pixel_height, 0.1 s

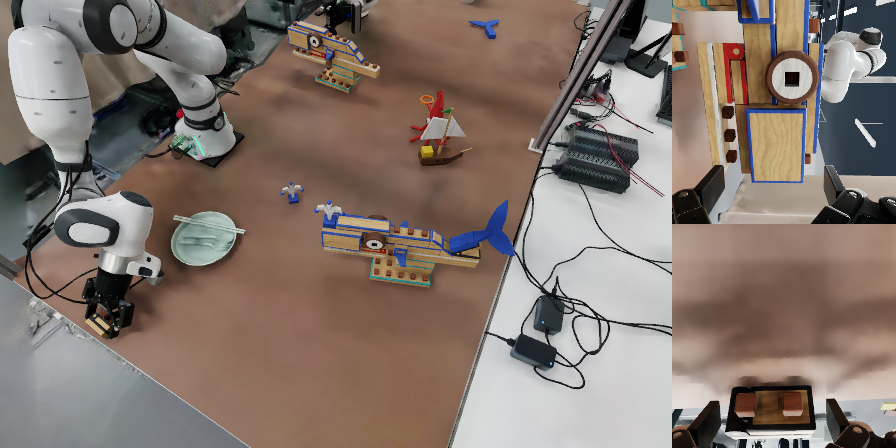R -589 887 311, -39 71 -59, 84 0 -55, 88. L -83 756 1489, -68 1 -74, 0 -100 -1, 84. Camera 901, -1 82 57, 100 1 0

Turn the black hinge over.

R101325017500500500501 L317026145500500500501
